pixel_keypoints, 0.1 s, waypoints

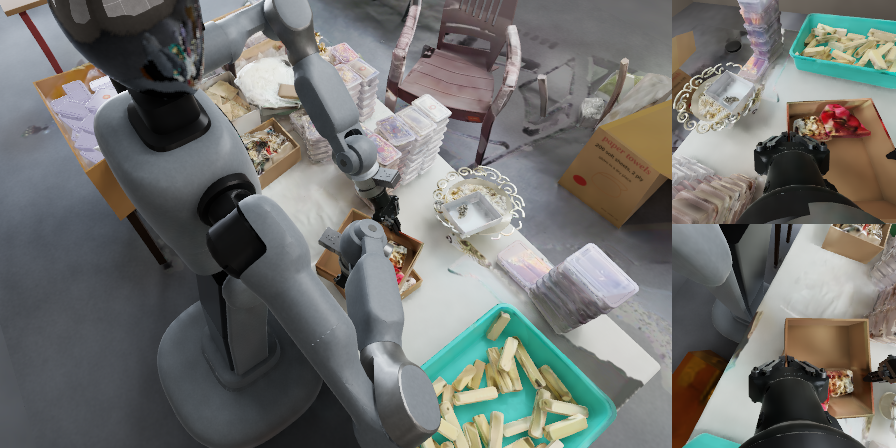R 22 151 1196, -11 37 92, 52 -77 37, 5. L 176 25 1276, 44 65 62, -53 74 -40, 6. Camera 1220, 1 -54 -84

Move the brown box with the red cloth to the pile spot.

R507554500499580499501570498 L519451506537493514538484512
